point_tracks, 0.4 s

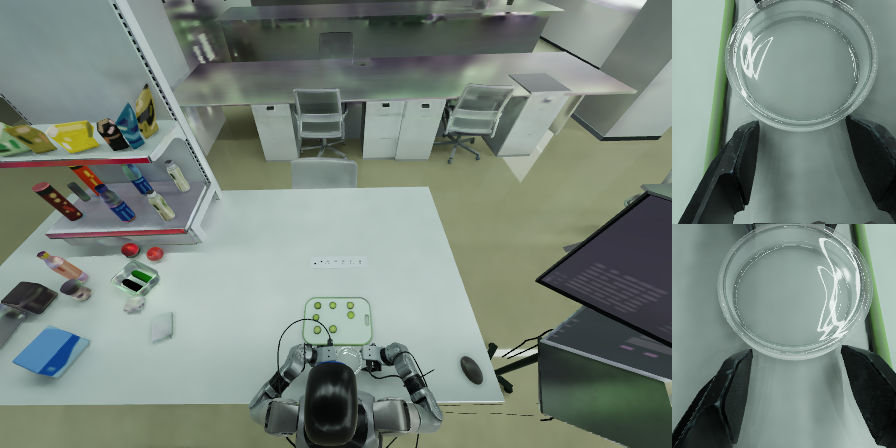R 104 535 994, -69 46 55, 1 -76 65, 57. L -7 538 997, 72 44 54, 1 77 -64, 57. Camera 1124, -2 -64 -76
0: (387.1, 355.0, 0.928)
1: (363.0, 371.5, 0.969)
2: (361.9, 349.7, 1.019)
10: (310.7, 355.7, 0.932)
11: (334.3, 371.8, 0.972)
12: (334.3, 350.1, 1.021)

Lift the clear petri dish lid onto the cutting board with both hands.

0: (386.4, 353.2, 0.899)
1: (361.3, 370.6, 0.938)
2: (359.8, 348.3, 0.987)
10: (311.3, 354.0, 0.901)
11: (335.9, 371.4, 0.938)
12: (336.4, 349.3, 0.986)
